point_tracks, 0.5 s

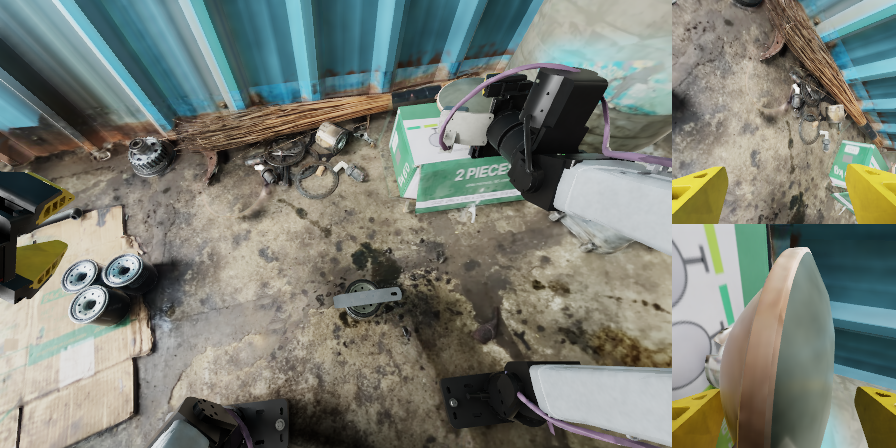R 276 -214 497, 2 -66 75, -10 -74 -66, 76. L -317 0 301, 10 -38 92, 49 -79 -37, 68. Camera 549, -3 -45 -89
0: (514.5, 136.6, 0.408)
1: (477.4, 134.4, 0.529)
2: (491.0, 81.5, 0.466)
10: (-124.1, 286.4, 0.190)
11: (59.4, 190.9, 0.284)
12: (52.3, 252.8, 0.317)

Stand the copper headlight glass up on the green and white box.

0: (528.5, 150.6, 0.376)
1: (485.3, 146.9, 0.498)
2: (500.2, 91.6, 0.437)
10: (-124.3, 286.5, 0.190)
11: (59.4, 190.7, 0.284)
12: (52.2, 252.8, 0.317)
